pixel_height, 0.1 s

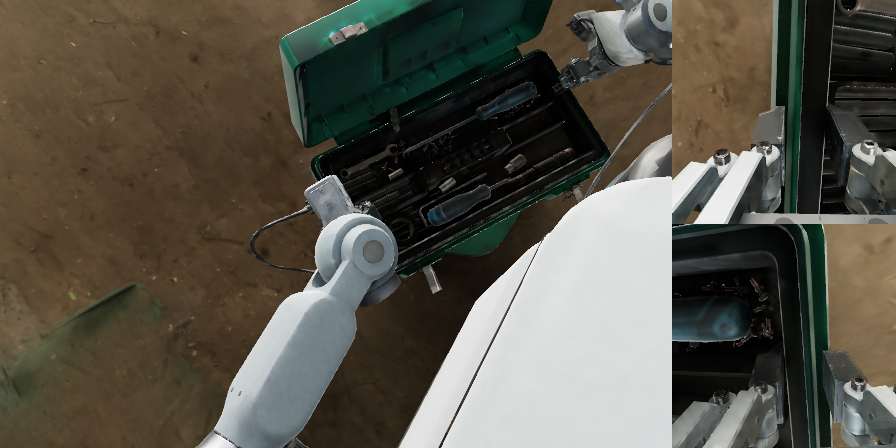R 382 1009 569, -30 95 5, 86 24 45, 22. L 20 1002 337, -1 89 46, 85 -23 47, 22. Camera 1199, 0 95 31, 100 0 0

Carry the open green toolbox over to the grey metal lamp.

R555087194502500501478 L349211207502500499478
